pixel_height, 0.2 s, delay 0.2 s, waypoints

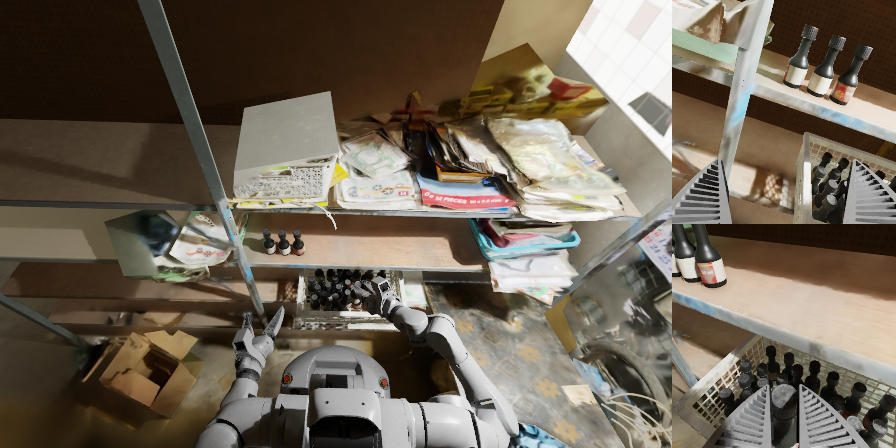R 115 1086 562, -42 59 69, 87 2 50, 25. L -220 1071 441, 2 37 93, 95 -30 10, 118. Camera 1075, 2 79 62, 100 -3 0

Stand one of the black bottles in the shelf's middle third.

R362269096505482500490
